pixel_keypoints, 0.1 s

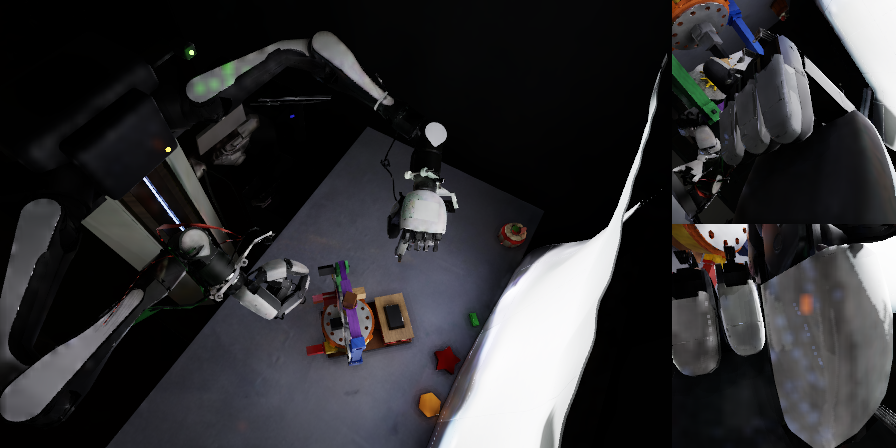R -61 106 774, 91 -31 29, -17 -89 -42, 0, tips 13 83 74, 10 58 77, 20 74 15, 38 74 5, 55 71 -2. L 135 45 836, -58 56 59, 8 76 -64, 32, tips 22 -99 76, 22 -41 77, 18 -72 14, 37 -71 2, 52 -70 -7. Camera 951, 0 -49 -87

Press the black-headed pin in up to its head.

R416604504473578504471566504 L599481504562543502558512506t500500500i500499500l500500500
